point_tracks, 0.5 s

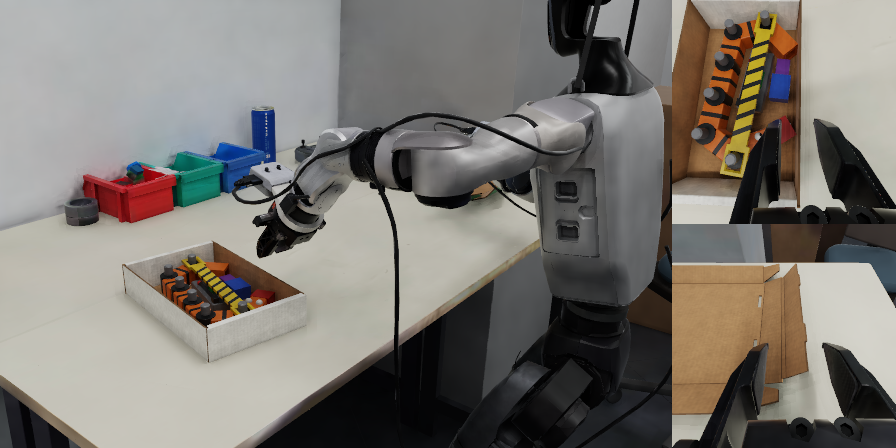R 331 -96 1463, 54 24 81, 78 21 -59, 46. L -93 37 996, -43 52 74, 76 -23 61, 26. Camera 478, 0 -94 -35
0: (471.8, 160.5, 1.367)
1: (479.7, 175.6, 1.483)
2: (508.7, 180.9, 1.444)
10: (304.2, 204.1, 0.907)
11: (283.9, 245.8, 1.010)
12: (257.3, 253.8, 0.982)

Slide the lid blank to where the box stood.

0: (473.7, 163.0, 1.392)
1: (483.1, 183.6, 1.502)
2: (505.2, 187.6, 1.471)
10: (304.3, 204.1, 0.908)
11: (283.9, 245.8, 1.010)
12: (257.4, 253.9, 0.982)
